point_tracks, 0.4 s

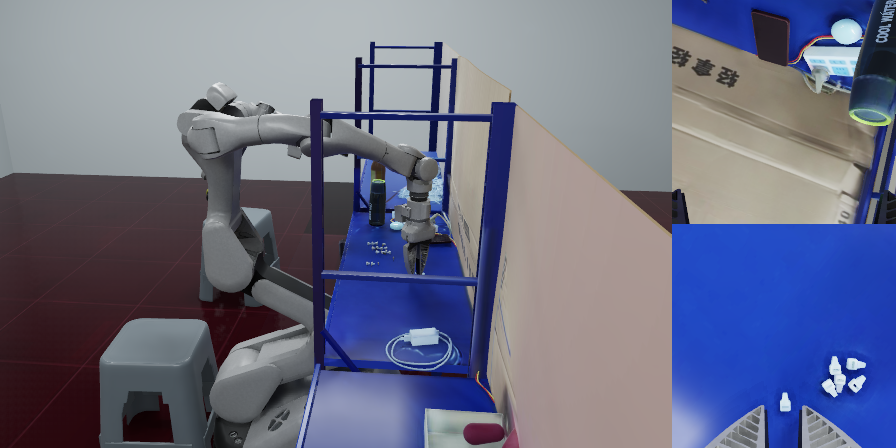R 245 150 1829, 0 94 33, 85 -18 49, 20. L 39 -261 2152, 92 39 5, -4 -3 100, 119. Camera 798, 0 -94 -34
0: (416.8, 236.3, 1.790)
1: (410.2, 274.0, 1.820)
2: (420.3, 271.2, 1.839)
10: (316.4, 139.4, 2.147)
11: (345.8, 154.2, 2.222)
12: (347.9, 150.6, 2.083)

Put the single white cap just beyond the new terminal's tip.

0: (416.3, 239.3, 1.796)
1: (409.3, 276.8, 1.827)
2: (419.9, 273.8, 1.847)
